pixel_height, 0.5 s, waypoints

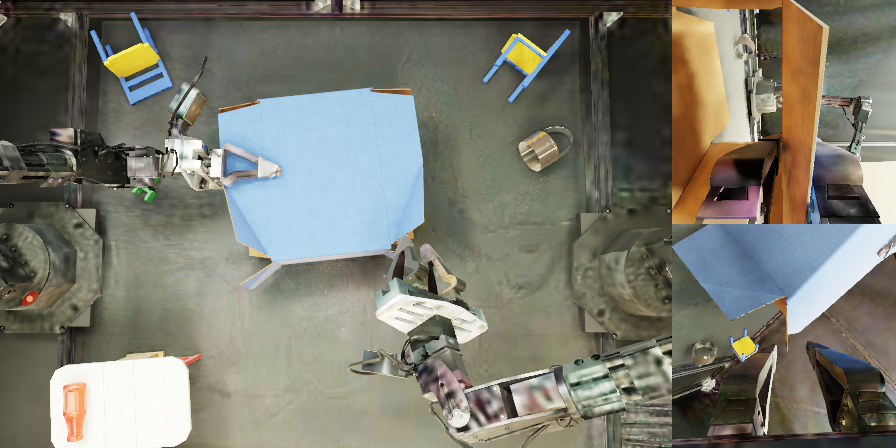R 93 664 36, -15 58 80, -77 -58 27, 29. L -95 705 145, 100 0 1, 0 -100 1, 3. Camera 848, -1 99 10, 100 1 0

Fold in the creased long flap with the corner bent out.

R410224160500502500501 L273171143500500500497
